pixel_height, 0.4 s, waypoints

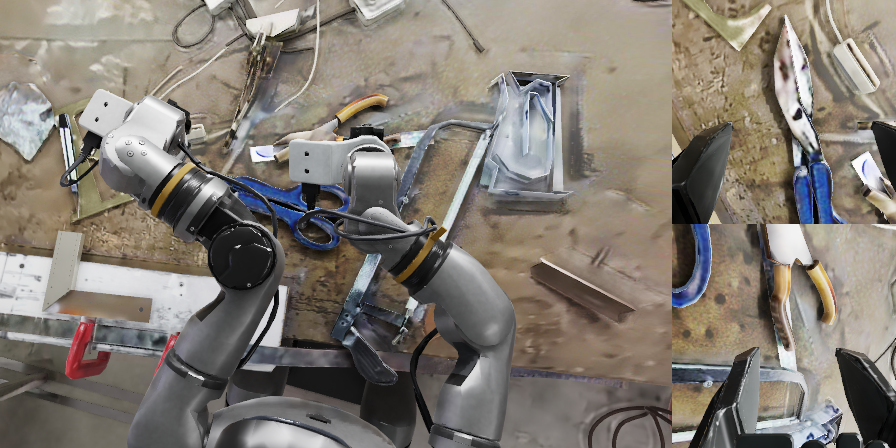R 36 687 229, 1 88 47, 3 -47 88, 44. L -227 691 218, -25 96 11, 44 1 90, 78. Camera 802, 0 98 18, 100 0 0

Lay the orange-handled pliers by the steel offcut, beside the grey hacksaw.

R363147120501501501501 L165158111500500500501
